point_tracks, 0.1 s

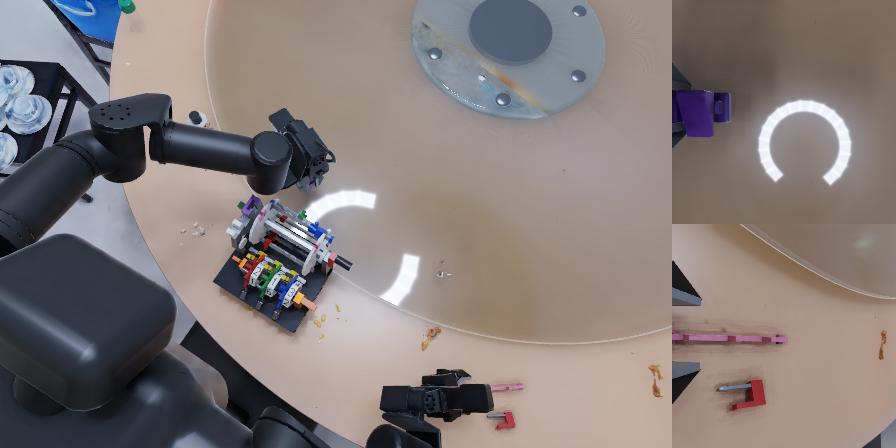R 278 358 884, 71 18 68, 7 94 -32, 43. L -65 -100 1029, -1 30 95, 84 -52 18, 22. Camera 1010, 0 -30 -95
0: (435.2, 396.7, 0.802)
1: (463.1, 375.1, 0.894)
2: (468.2, 406.8, 0.874)
10: (307.8, 162.7, 0.915)
11: (317.2, 179.8, 1.033)
12: (303.0, 188.3, 1.026)

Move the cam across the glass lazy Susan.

0: (435.2, 396.9, 0.802)
1: (463.1, 374.9, 0.894)
2: (468.3, 407.2, 0.873)
10: (307.8, 162.6, 0.915)
11: (321.6, 177.2, 1.036)
12: (298.6, 190.9, 1.023)
